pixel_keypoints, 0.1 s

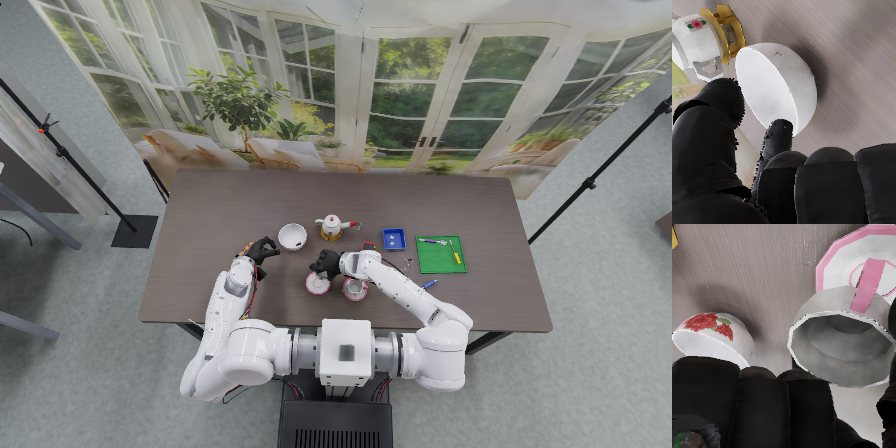R -45 172 1418, -27 64 72, 77 59 -23, 56, tips -6 -105 202, 2 -180 198, -3 -123 118, 10 -123 107, 24 -121 99. L -232 98 1423, 88 -13 45, -47 -34 82, 29, tips -23 120 197, -21 160 195, -28 122 116, -12 121 111, 6 120 103. Camera 1408, 2 -49 -87

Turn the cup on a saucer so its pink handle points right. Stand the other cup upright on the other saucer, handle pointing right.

R490545501482568500489575507t500500500i500500500 L404545497431535501436541509l500500500
